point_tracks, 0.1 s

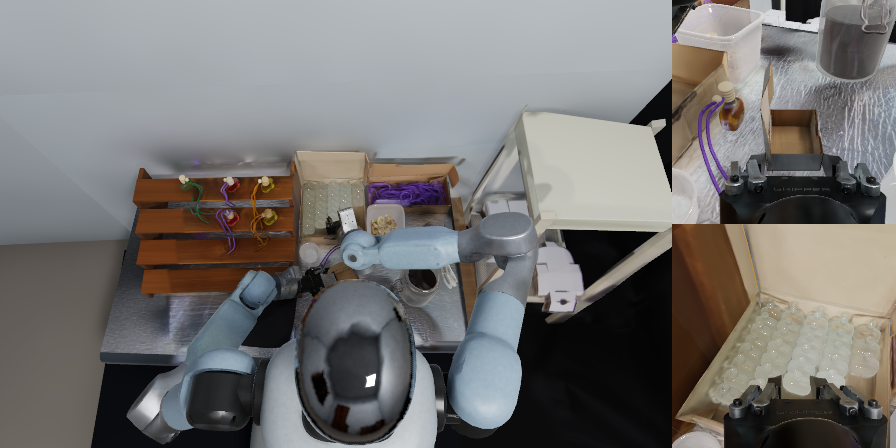R -6 -24 1333, -22 -30 93, 95 -29 13, 31. L 12 175 1313, 74 1 67, 34 86 -39, 60. Camera 1281, -1 -41 -91
0: (343.1, 228.0, 1.222)
1: (326.4, 218.7, 1.330)
2: (341.8, 214.0, 1.337)
10: (309.6, 283.5, 1.233)
11: (344.4, 292.2, 1.297)
12: (335.6, 268.8, 1.328)

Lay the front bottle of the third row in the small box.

0: (342.4, 226.6, 1.245)
1: (327.2, 217.3, 1.354)
2: (340.5, 213.4, 1.359)
10: (309.6, 283.6, 1.232)
11: (344.3, 291.9, 1.297)
12: (335.8, 269.2, 1.328)
